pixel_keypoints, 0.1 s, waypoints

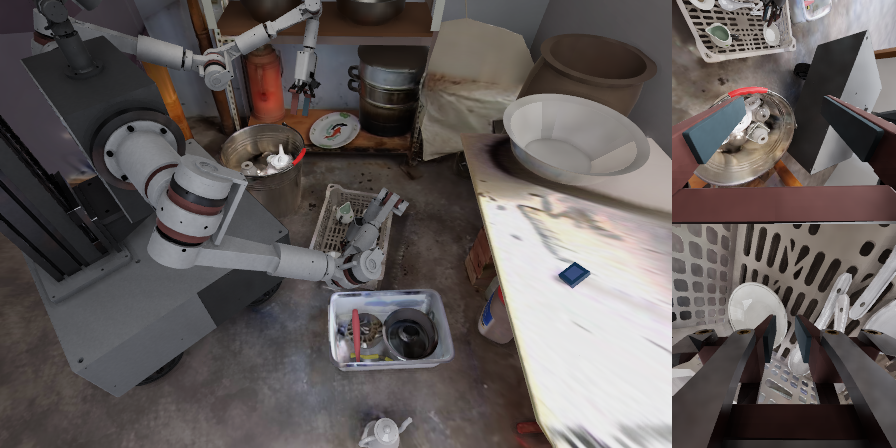R 40 118 1339, -32 65 68, 92 6 38, 22. L -122 -361 1216, -18 94 28, -34 21 -92, 78. Camera 1166, 0 -64 -77

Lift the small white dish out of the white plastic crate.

R522520508506551508513551505 L469282500457337500470340500
